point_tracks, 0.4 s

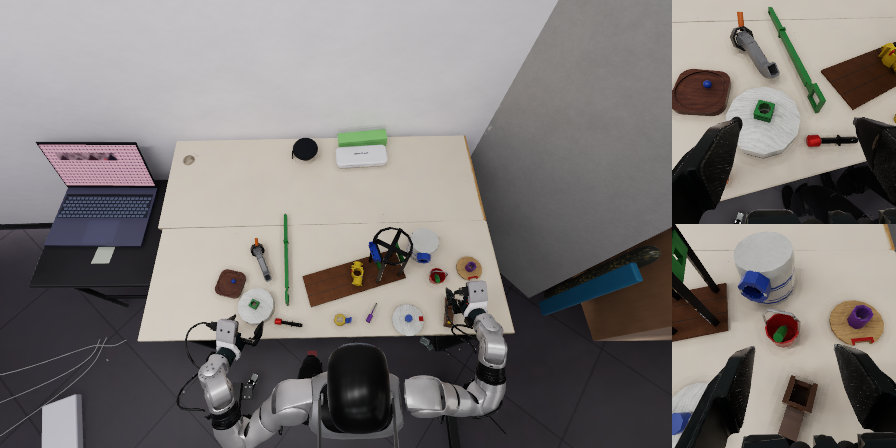R 362 193 997, -13 -47 87, 99 -10 10, 60. L -250 274 947, 25 -51 82, 97 13 -22, 82. Camera 1116, -1 -44 -90
0: (478.4, 318.1, 0.893)
1: (445.1, 290.7, 0.993)
2: (471.0, 287.6, 1.001)
10: (225.0, 357.0, 0.848)
11: (264.0, 325.0, 0.936)
12: (231.1, 317.9, 0.958)

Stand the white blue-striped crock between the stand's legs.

0: (462.0, 294.7, 0.921)
1: (433.2, 275.8, 1.034)
2: (458.6, 276.4, 1.039)
10: (225.0, 357.0, 0.848)
11: (264.0, 324.9, 0.936)
12: (231.1, 317.8, 0.958)
